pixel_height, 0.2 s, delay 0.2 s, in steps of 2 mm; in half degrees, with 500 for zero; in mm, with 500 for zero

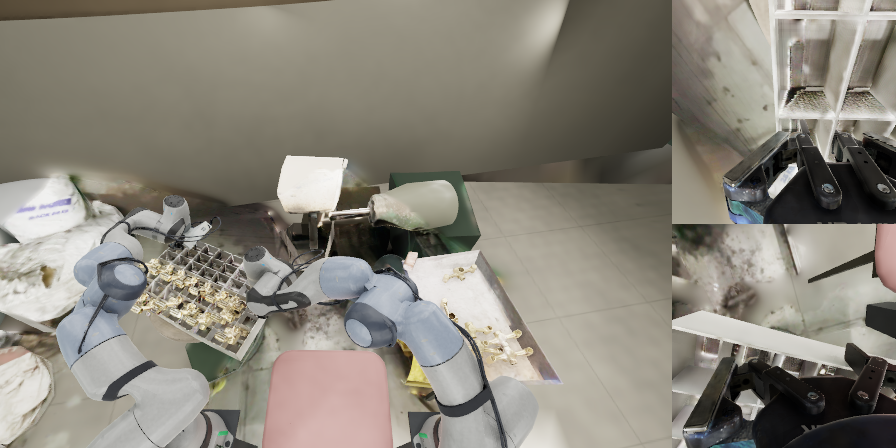R -257 1127 513, -2 100 -6, -13 -6 -99, 88. L -692 1128 810, -29 95 9, -39 -3 -92, 24. Camera 1672, 1 77 64, 100 -1 0

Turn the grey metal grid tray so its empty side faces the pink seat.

R262311281497513503500 L189238278509506498499
